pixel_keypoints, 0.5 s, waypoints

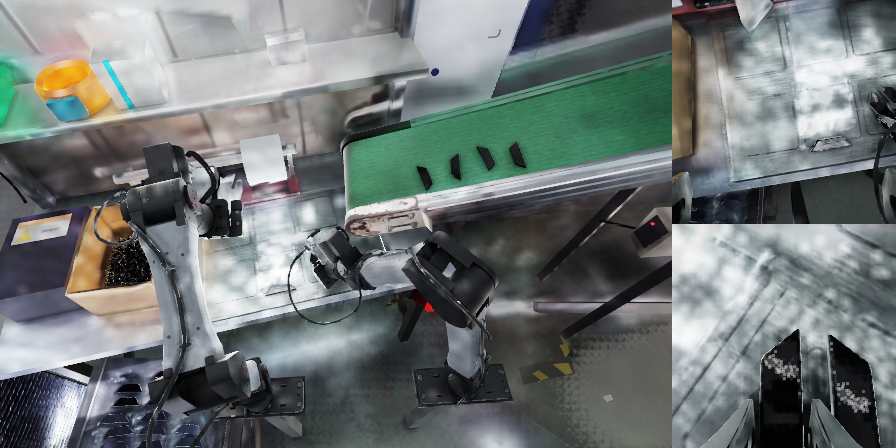R -41 111 1010, -44 5 90, 70 -60 38, 29. L -244 1 735, -2 11 99, 100 -8 3, 98. Camera 917, -2 -55 -83

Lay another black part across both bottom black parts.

R513552438486557449503537449 L356489500
